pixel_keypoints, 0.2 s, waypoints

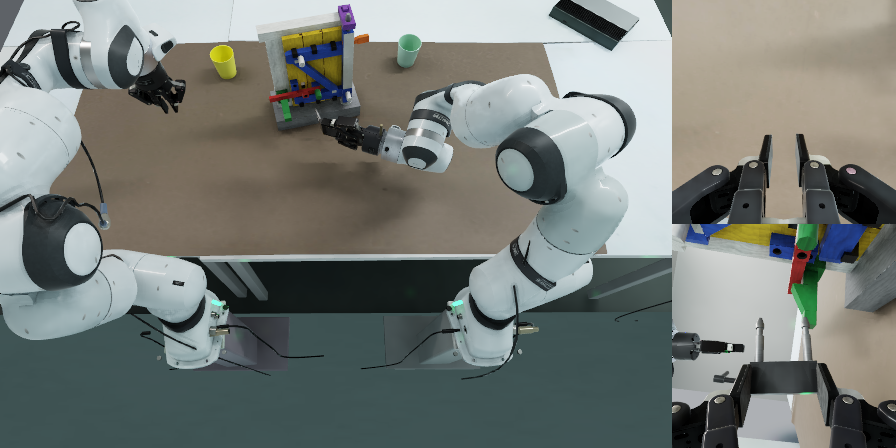R -27 -271 1094, -94 -30 15, 7 27 96, 49. L -425 -299 1002, -1 31 95, 100 -8 4, 22. Camera 1034, 0 -40 -92

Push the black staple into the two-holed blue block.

R517370505478344526479354490 L315280500345326500325327500
